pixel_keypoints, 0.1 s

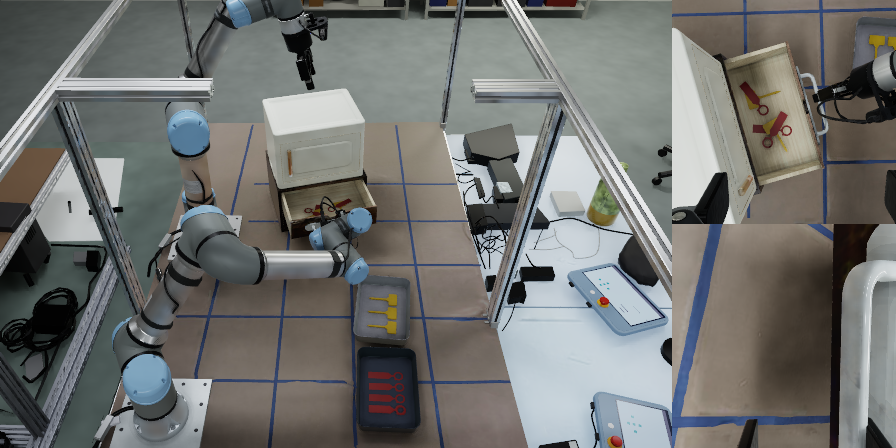R 16 36 1951, -18 15 97, -20 -97 11, 58. L -71 -424 1640, 26 71 65, -1 68 -74, 87. Camera 1490, 0 -74 -68

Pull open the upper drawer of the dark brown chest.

R512524480508544482504516481 L464234500476303498477275502
